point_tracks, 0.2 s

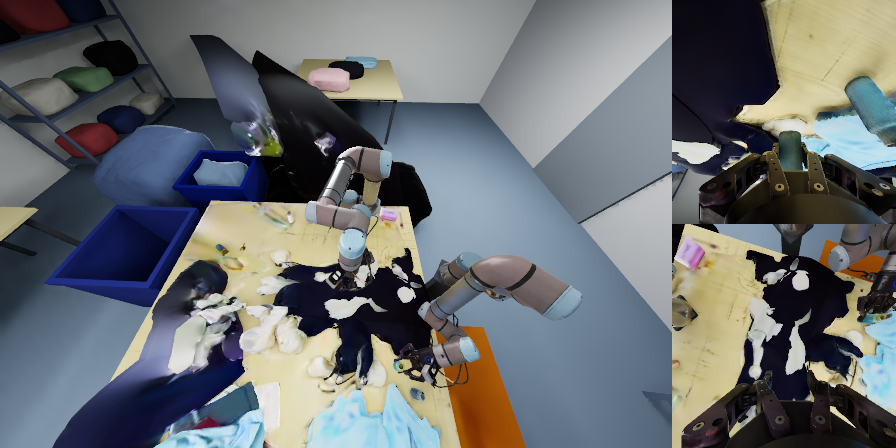R 48 227 801, 0 57 82, 25 79 -56, 60. L 277 628 845, -78 50 37, 24 79 -56, 38. Camera 1152, 0 -57 -82
0: (349.0, 267.0, 0.703)
1: (344.8, 269.3, 0.823)
2: (350.2, 287.4, 0.779)
10: (424.6, 359.6, 0.800)
11: (401.5, 374.1, 0.828)
12: (396.0, 358.2, 0.861)

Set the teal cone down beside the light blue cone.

0: (348.9, 266.9, 0.703)
1: (344.7, 269.3, 0.823)
2: (350.2, 287.4, 0.779)
10: (447.4, 369.7, 0.809)
11: (421.4, 378.7, 0.844)
12: (419.2, 373.1, 0.855)
